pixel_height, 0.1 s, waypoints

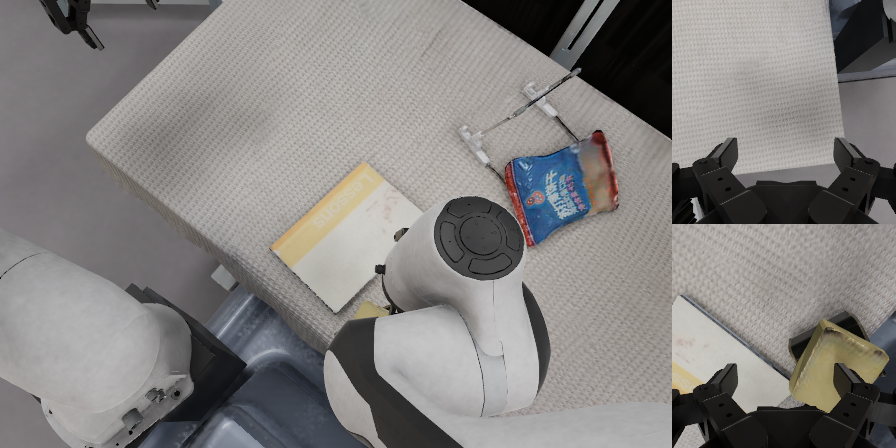R 78 723 151, -9 99 7, -8 6 -100, 85. L -279 603 492, 19 96 -19, -70 0 -71, 85. Camera 828, 0 94 33, 100 0 0

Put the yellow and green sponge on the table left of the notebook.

R388331121489548492501 L125023227501500500501
